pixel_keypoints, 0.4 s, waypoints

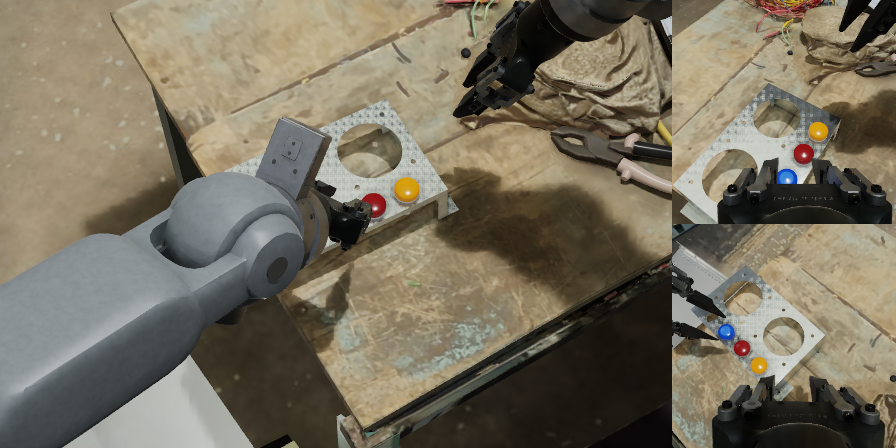R 126 -125 995, -40 32 86, 31 -83 45, 36. L 12 -25 1016, 30 -13 94, 88 42 -22, 35. Camera 1005, 0 -47 -88

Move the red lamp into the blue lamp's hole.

R698222500621339501635278499 L500484545556478541514448539
